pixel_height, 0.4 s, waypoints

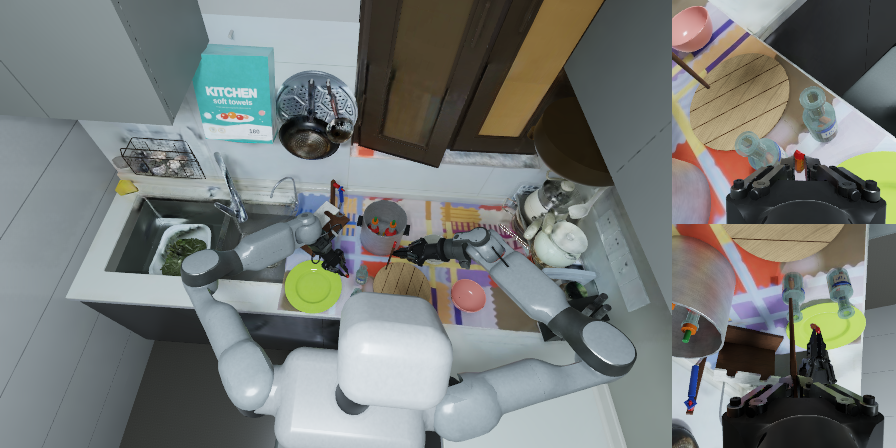R 218 1070 544, -72 64 26, -34 0 -94, 7. L 63 1237 538, 51 83 -22, -69 25 -67, 12. Camera 1349, 2 85 52, 100 -2 0

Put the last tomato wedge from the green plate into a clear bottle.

R394254279500500500493 L353268135476481485488
